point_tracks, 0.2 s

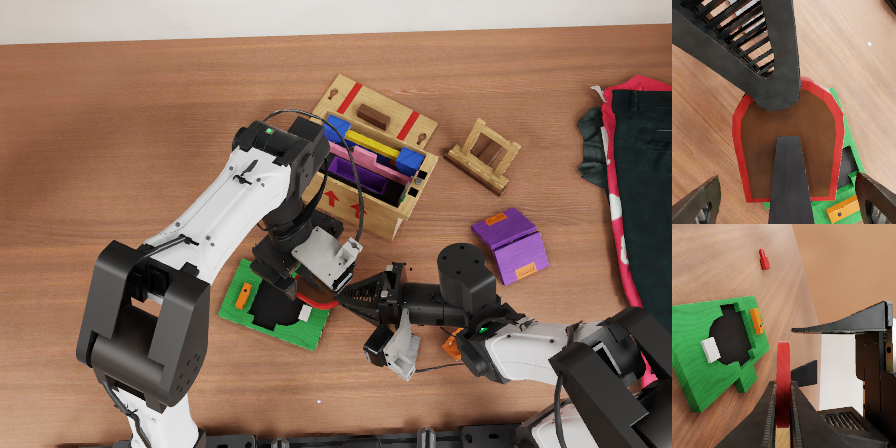R 10 104 801, -95 -3 30, -21 -65 -73, 7. L -40 71 819, 20 64 74, -63 67 -40, 79. Camera 896, 0 -36 -93
0: (428.4, 304.1, 0.765)
1: (345.3, 302.9, 0.811)
2: (341.5, 292.2, 0.791)
10: (286.5, 219.8, 0.729)
11: (285.6, 297.8, 0.799)
12: (330.0, 249.6, 0.839)

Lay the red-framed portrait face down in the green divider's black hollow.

0: (428.4, 304.1, 0.765)
1: (344.8, 301.5, 0.809)
2: (342.0, 293.7, 0.794)
10: (287.7, 227.2, 0.735)
11: (287.4, 305.4, 0.802)
12: (331.7, 256.7, 0.844)
